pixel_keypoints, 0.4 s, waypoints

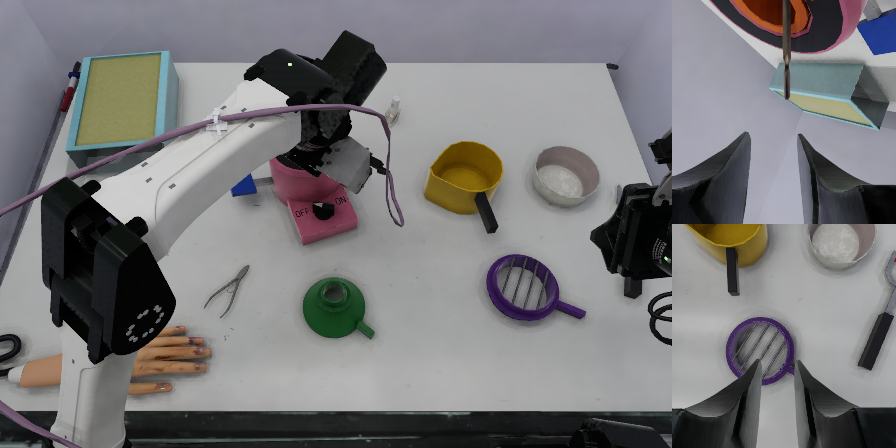R 329 9 584, -9 -42 90, 99 -9 6, 21. L -84 -150 705, -21 -10 97, -54 84 -3, 32. Camera 727, 1 -51 -86

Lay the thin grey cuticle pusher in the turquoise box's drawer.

R844591500754514500790509500 L455355569438383559454345557
